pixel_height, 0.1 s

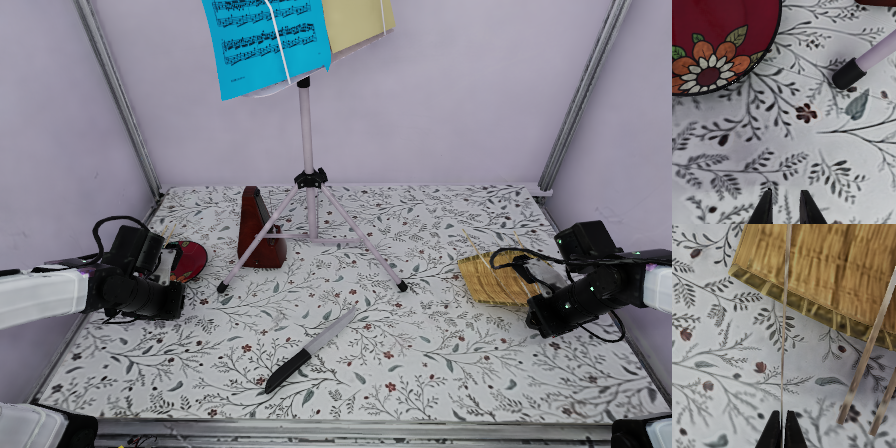R 353 591 410, -16 93 34, 94 4 33, 1. L -327 602 464, 6 87 50, 100 -2 -8, 17. Camera 663, -1 65 76, 100 2 0

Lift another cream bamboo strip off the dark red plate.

R537318070501513497499 L160298065494492501499
